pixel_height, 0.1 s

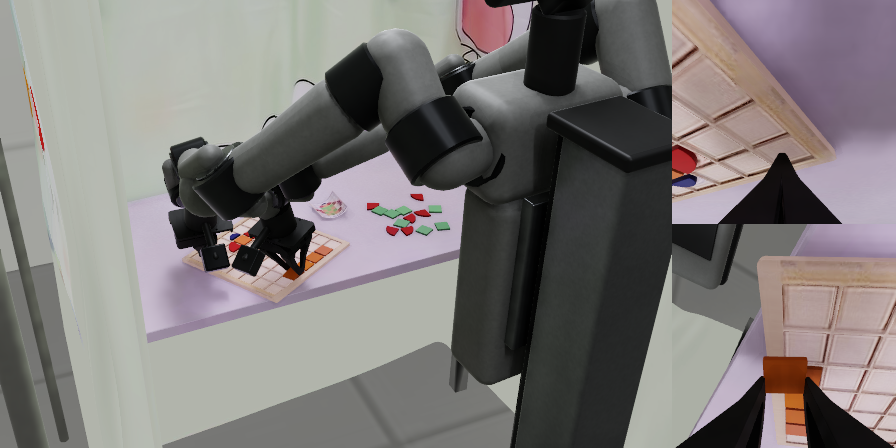R -73 834 1223, 22 97 13, -79 10 60, 24. L -249 849 1296, -14 93 33, -92 0 -39, 0. Camera 867, 0 52 85, 100 0 0

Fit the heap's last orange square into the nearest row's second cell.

R292267031500499500495 L200252016499500500500
